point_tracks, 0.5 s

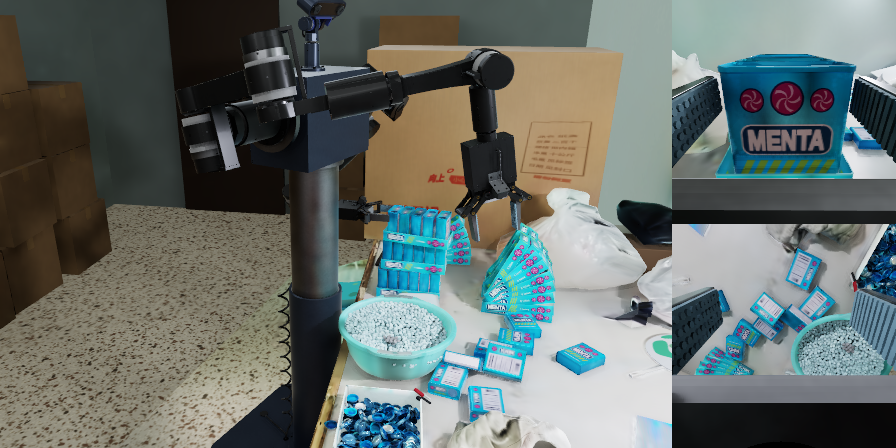R 331 20 1173, 20 90 40, -96 26 -12, 82. L 188 -33 1853, 92 9 -38, -39 32 -86, 83. Base. Camera 884, 0 -94 -34
0: (490.7, 180.0, 1.125)
1: (518.6, 227.2, 1.179)
2: (473.1, 240.3, 1.167)
10: (359.3, 210.8, 1.899)
11: (388.7, 218.8, 1.808)
12: (398.3, 209.2, 1.897)
base: (0.000, 0.000, 0.000)

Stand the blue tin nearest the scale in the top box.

0: (490.7, 180.0, 1.125)
1: (519.2, 227.0, 1.179)
2: (472.6, 240.5, 1.167)
10: (347.3, 203.9, 1.908)
11: (375.8, 211.3, 1.817)
12: (386.1, 202.2, 1.907)
base: (0.000, 0.000, -0.001)
